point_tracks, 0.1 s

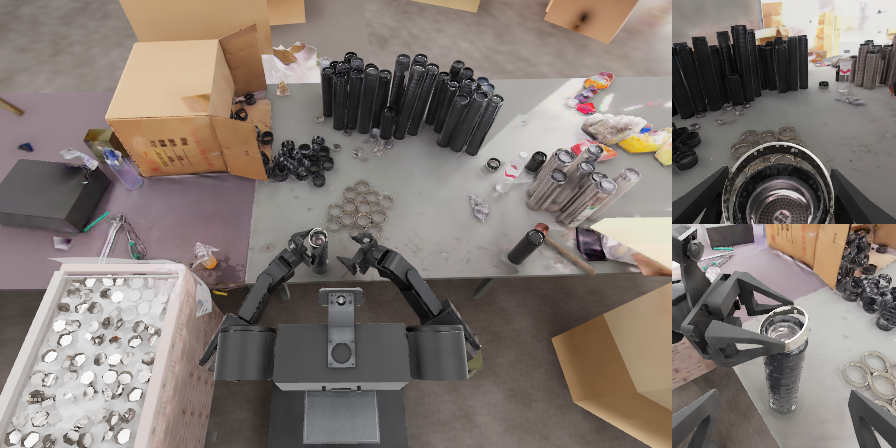R 37 80 1149, -77 -25 59, 56 -70 44, 85. L -63 47 1213, 69 -61 37, 72 64 -29, 65. Camera 1311, 0 -52 -85
0: (378.3, 260.0, 1.078)
1: (338.2, 260.8, 1.126)
2: (355.9, 237.0, 1.172)
10: (291.7, 260.5, 1.168)
11: (326.5, 245.8, 1.201)
12: (309.0, 229.7, 1.225)

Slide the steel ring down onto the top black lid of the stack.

0: (378.3, 260.0, 1.078)
1: (338.2, 260.9, 1.126)
2: (356.1, 237.0, 1.173)
10: (291.9, 260.8, 1.173)
11: (322.4, 242.4, 1.212)
12: (313.2, 234.0, 1.224)
